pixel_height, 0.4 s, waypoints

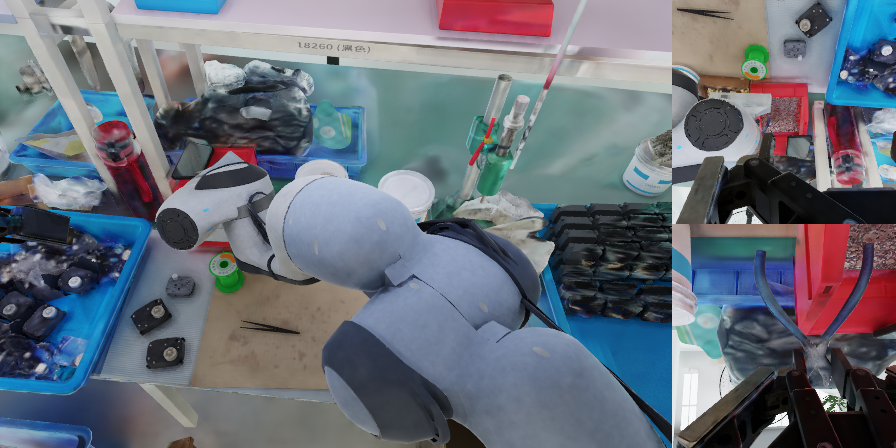R -216 645 681, 5 49 87, -100 1 5, 26. L -362 400 307, 3 88 48, -100 2 3, 88. Camera 811, 0 77 63, 100 0 0

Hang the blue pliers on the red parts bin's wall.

R239176151500500500474 L035237411
